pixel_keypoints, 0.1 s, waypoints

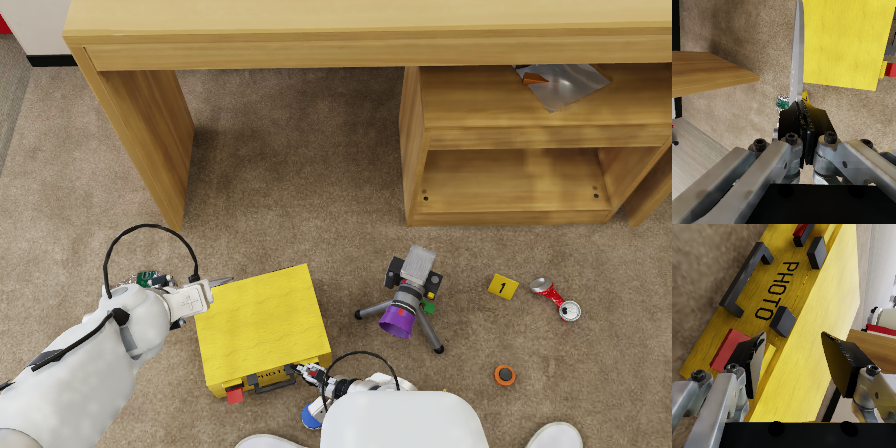R -86 348 1417, -69 -9 72, -52 -63 -57, 46. L -283 129 1107, -5 0 100, 25 97 2, 4. Camera 1581, -1 -47 -88

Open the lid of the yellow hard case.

R491737516463725514450707517 L331618500346611500344597500
